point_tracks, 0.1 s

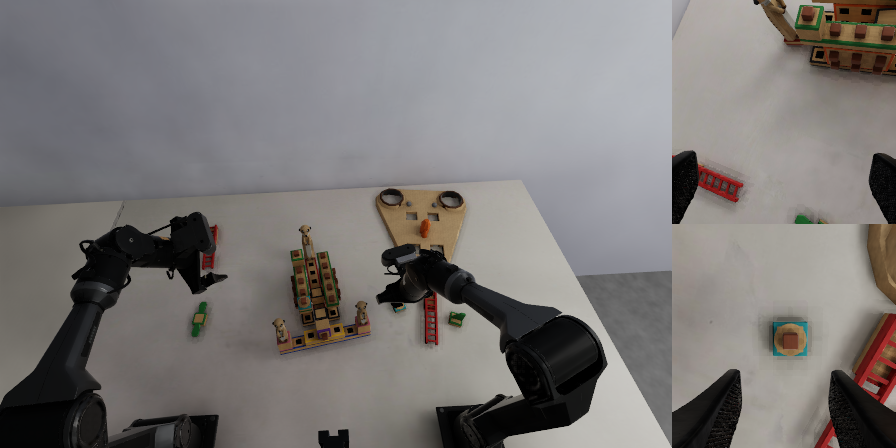R 167 176 857, -5 42 91, 95 -26 17, 50. L -267 69 754, 39 14 91, 41 86 -30, 99. Camera 887, -3 -62 -79
0: (416.4, 282.9, 0.748)
1: (390.7, 299.8, 0.851)
2: (416.7, 291.4, 0.863)
10: (167.1, 252.4, 0.645)
11: (221.4, 280.9, 0.736)
12: (205.0, 232.1, 0.772)

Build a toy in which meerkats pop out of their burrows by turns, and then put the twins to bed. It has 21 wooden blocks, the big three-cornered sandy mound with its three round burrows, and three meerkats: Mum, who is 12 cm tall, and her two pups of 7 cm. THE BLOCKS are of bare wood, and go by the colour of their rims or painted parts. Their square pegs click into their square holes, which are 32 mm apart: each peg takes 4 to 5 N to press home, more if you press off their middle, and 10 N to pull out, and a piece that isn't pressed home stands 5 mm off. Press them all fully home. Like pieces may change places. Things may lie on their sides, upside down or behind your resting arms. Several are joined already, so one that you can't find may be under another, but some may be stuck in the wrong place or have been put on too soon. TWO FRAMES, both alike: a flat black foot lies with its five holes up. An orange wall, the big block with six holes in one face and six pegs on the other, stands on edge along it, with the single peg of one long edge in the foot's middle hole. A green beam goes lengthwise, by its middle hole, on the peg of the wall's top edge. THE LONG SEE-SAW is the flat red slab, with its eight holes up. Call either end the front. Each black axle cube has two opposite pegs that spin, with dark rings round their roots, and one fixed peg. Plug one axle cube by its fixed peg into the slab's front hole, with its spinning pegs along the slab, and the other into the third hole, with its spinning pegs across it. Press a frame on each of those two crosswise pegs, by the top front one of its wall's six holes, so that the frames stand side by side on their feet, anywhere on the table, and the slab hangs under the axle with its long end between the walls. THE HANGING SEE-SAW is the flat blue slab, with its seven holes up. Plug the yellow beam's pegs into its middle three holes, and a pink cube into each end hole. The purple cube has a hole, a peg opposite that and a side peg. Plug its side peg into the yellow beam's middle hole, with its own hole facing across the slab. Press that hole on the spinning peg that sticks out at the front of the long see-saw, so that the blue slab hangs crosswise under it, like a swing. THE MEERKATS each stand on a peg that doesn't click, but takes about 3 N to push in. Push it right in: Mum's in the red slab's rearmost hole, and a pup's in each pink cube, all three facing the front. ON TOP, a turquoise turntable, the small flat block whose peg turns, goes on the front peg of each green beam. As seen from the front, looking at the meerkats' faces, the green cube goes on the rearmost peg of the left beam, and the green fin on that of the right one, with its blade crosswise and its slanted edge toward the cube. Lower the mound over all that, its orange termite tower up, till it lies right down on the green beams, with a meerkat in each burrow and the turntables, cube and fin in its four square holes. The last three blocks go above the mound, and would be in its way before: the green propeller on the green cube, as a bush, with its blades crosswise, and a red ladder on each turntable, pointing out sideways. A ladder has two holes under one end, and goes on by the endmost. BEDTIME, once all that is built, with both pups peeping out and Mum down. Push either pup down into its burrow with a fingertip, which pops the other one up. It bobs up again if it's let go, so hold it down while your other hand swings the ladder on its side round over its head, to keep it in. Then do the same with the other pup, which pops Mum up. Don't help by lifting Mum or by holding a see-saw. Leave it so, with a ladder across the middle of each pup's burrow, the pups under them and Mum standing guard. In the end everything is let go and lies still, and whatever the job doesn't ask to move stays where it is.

0: (415.5, 284.0, 0.763)
1: (390.3, 300.1, 0.866)
2: (415.6, 291.8, 0.878)
10: (167.8, 252.9, 0.645)
11: (221.9, 281.6, 0.736)
12: (205.7, 232.9, 0.773)
